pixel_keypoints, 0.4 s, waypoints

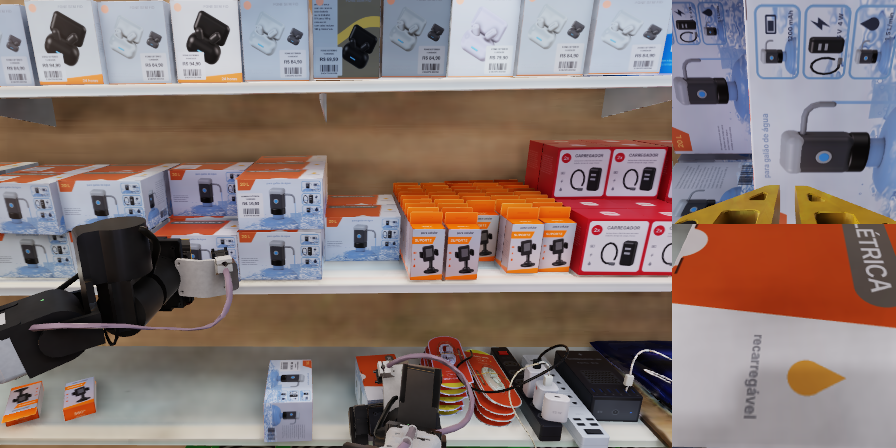R 94 341 762, -11 24 97, 99 -5 13, 94. L -231 46 653, 4 -28 96, 2 96 28, 5. Camera 577, 0 -96 -26

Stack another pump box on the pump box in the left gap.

R567816530520799526580790523 L315605499351569501349543500
